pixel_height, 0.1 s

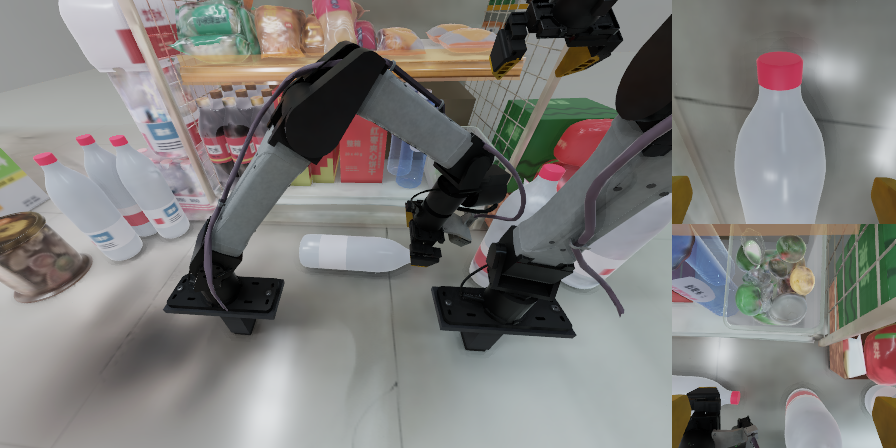R 333 99 495, 3 86 51, 100 0 -6, 94. L 166 421 404, -13 96 25, -9 24 -97, 89. Camera 549, -2 67 74, 100 4 0

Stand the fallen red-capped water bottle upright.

R531069450500500500501 L411243117502502504501
